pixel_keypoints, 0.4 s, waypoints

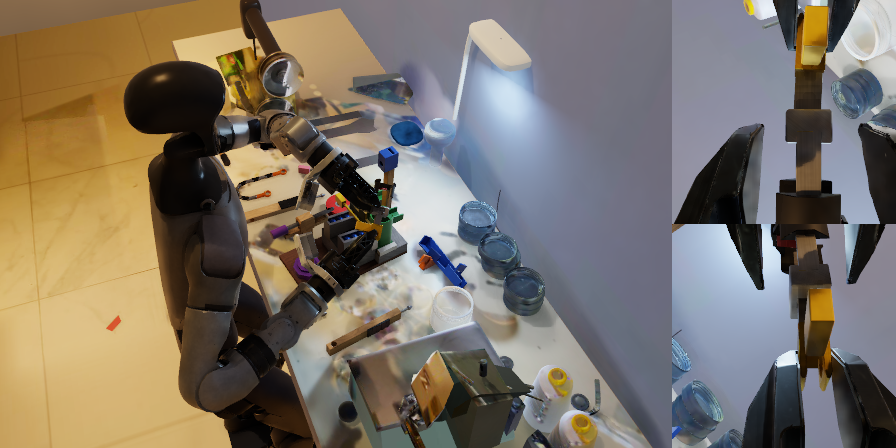R 57 20 1092, 68 -70 21, 16 -14 -98, 13. L 60 -31 1102, 72 69 -1, -16 18 97, 39. Camera 1028, 0 -67 -75

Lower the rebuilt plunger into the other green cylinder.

R485595500533518494535517505 L489404500537482497545472502
